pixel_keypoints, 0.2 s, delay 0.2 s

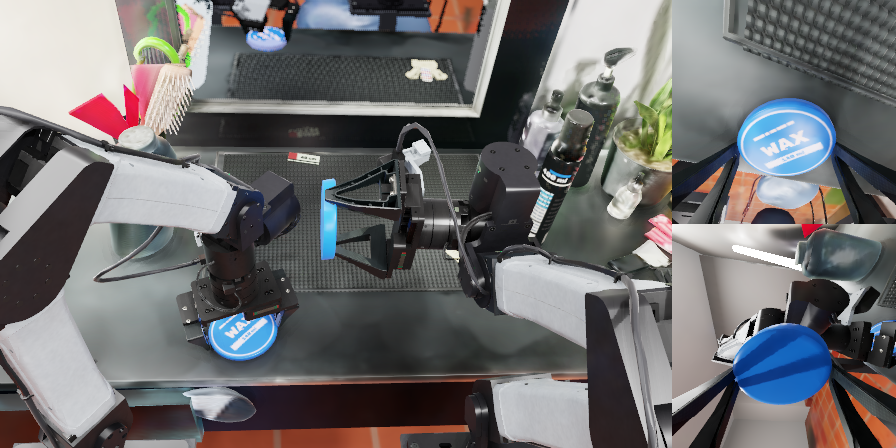R 1 -3 650, -100 -3 -4, -5 58 81, 92. L -128 143 795, -3 69 72, 93 -26 28, 98. Camera 699, 5 -68 -73

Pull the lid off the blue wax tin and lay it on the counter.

R605498510501497525498495492 L386533442450592450363649453
